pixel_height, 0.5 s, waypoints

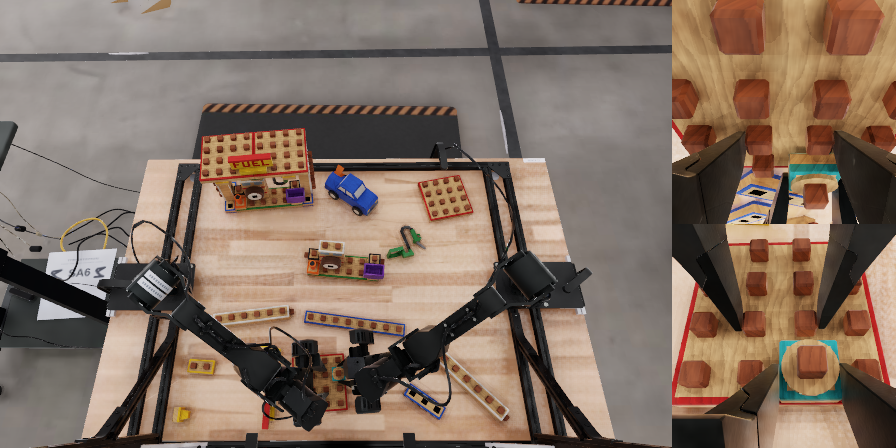R 3 1015 78, -70 71 -5, -7 0 100, 30. L -43 1020 59, 51 86 3, -7 0 100, 46. Camera 1050, -1 91 42, 100 1 0

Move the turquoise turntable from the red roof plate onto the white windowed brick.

R343372070500500501487 L324382034499500499486
